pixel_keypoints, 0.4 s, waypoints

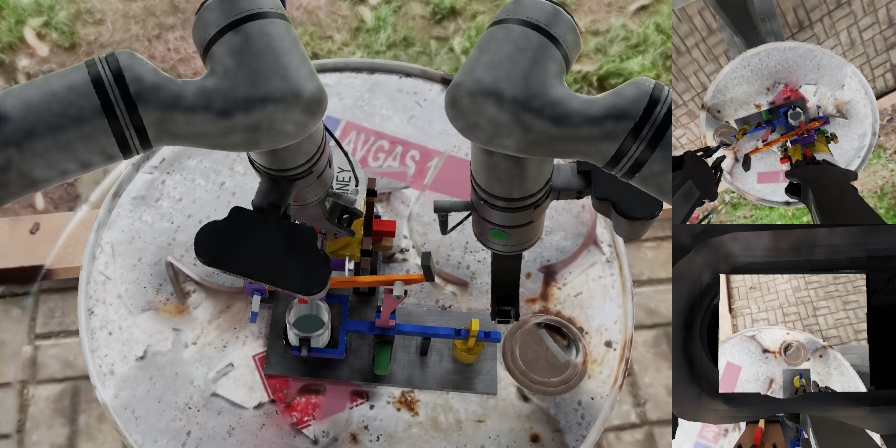R 157 73 770, 15 51 84, -9 86 -51, 18. L -15 2 784, 11 30 95, -91 -35 21, 8. Camera 846, 0 -51 -86

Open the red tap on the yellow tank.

R669520500665585501666646499 L478445498475503497496506503
